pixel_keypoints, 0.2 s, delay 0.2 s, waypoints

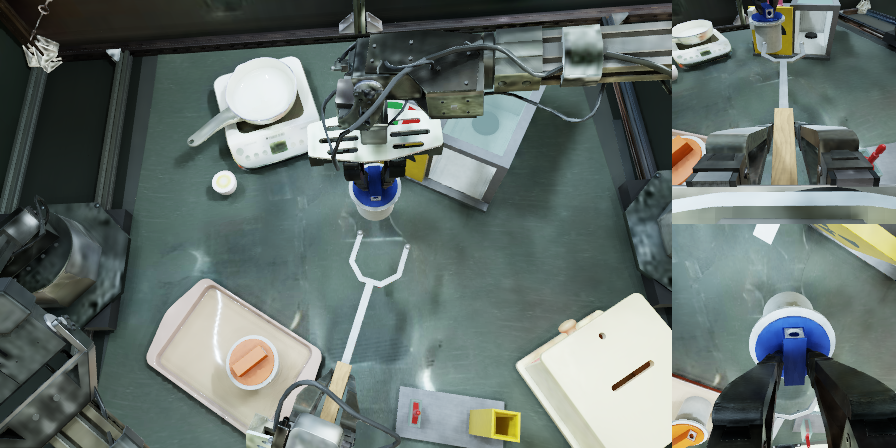R 51 -55 650, 9 36 93, 100 -6 -7, 15. L 4 191 607, 31 -65 69, 95 29 -16, 18. Camera 732, -7 -36 -93

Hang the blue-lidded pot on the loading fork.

R563397519551460517566466515 L468871499512738501494729497
